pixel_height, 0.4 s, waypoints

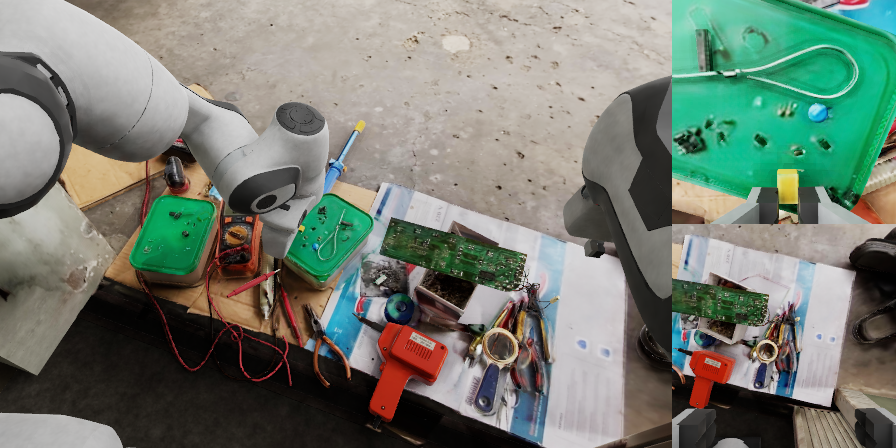R 344 469 268, -3 100 0, 98 3 -18, 78. L -76 744 491, -10 99 3, -35 0 -94, 11. Camera 840, 0 83 55, 100 0 0

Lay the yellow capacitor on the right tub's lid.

R637255370 L300226084501497500496
